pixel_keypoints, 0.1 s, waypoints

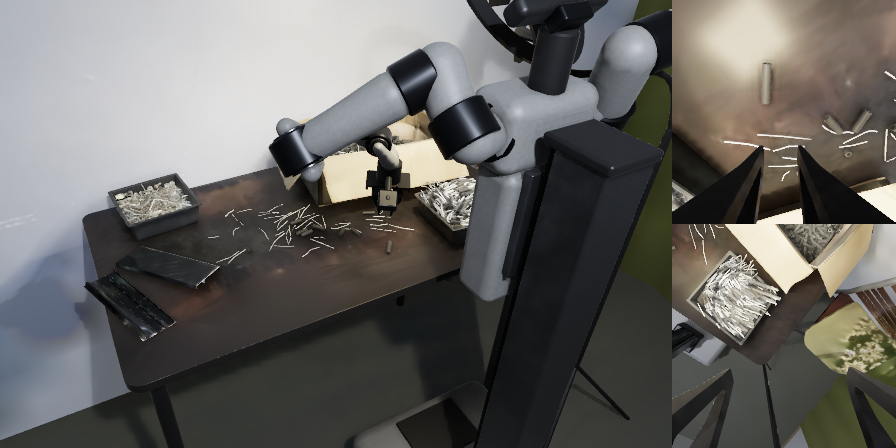R 417 -395 1183, -15 62 77, 36 -69 62, 89. L 119 -33 1277, -2 79 61, -99 -8 6, 25. Camera 814, 0 -81 -58

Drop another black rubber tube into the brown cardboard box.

L556453516542512515563517511
